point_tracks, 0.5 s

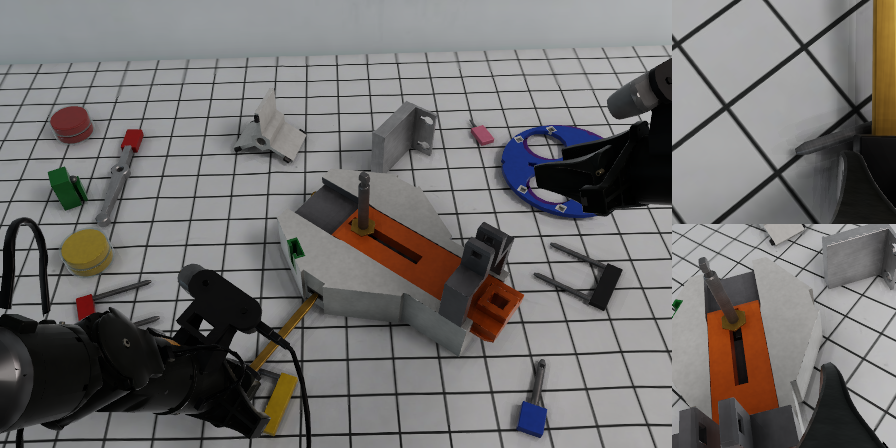R 206 -52 556, -63 -8 77, 73 -39 55, 41. L -97 157 603, 33 26 91, 79 46 -41, 24. Camera 581, -2 -63 -77
0: (701.0, 168.7, 0.463)
1: (540.7, 179.0, 0.539)
2: (575.3, 156.6, 0.573)
10: (169.8, 377.5, 0.494)
11: (255.0, 393.7, 0.593)
12: (223.4, 368.9, 0.612)

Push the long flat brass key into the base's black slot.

0: (700.9, 168.6, 0.463)
1: (540.6, 179.2, 0.539)
2: (575.2, 156.7, 0.573)
10: (174.4, 365.4, 0.492)
11: (259.3, 378.7, 0.593)
12: (230.3, 355.6, 0.610)
